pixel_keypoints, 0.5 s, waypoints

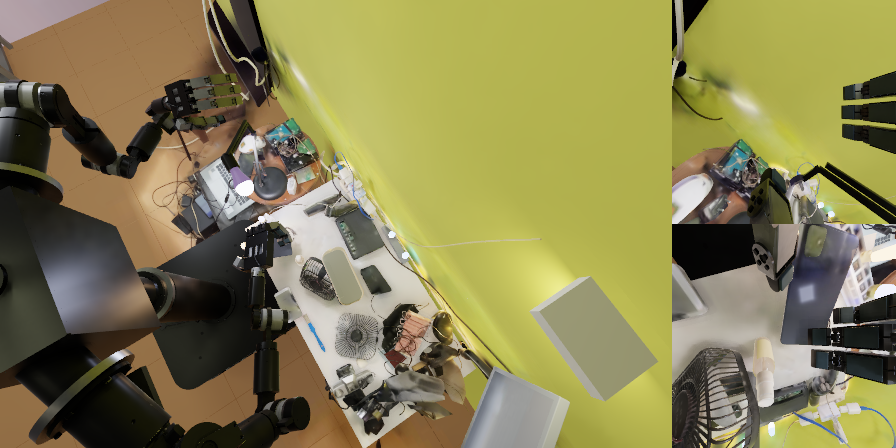R -242 106 1236, 42 35 83, -50 86 -11, 49, tips -106 -55 138, -136 -142 125, -84 -131 134, -62 -151 126. L -381 -396 1122, 65 -25 72, 54 -51 -67, 114, tips -112 41 144, -161 174 130, -136 197 129, -109 216 121. Camera 1278, 0 -26 -97

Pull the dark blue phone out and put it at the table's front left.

R414539501438543500431563501t500500500i500500500m500499500 L356328498t500500500i500500500m501499500r501499500
